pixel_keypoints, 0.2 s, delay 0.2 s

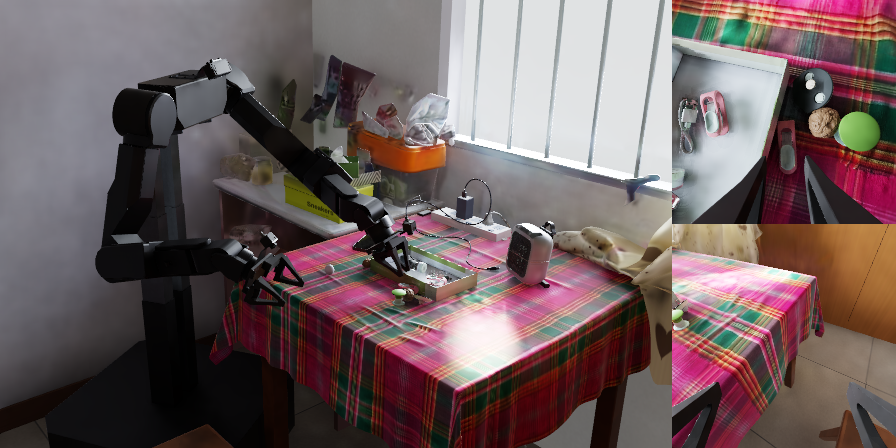R -103 151 1606, 86 48 -18, -37 34 -86, 99. L 168 115 1817, 50 86 0, -60 35 -72, 29. Camera 792, 0 -94 -34

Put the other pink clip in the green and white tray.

R409562500 L541520504559589504570575507
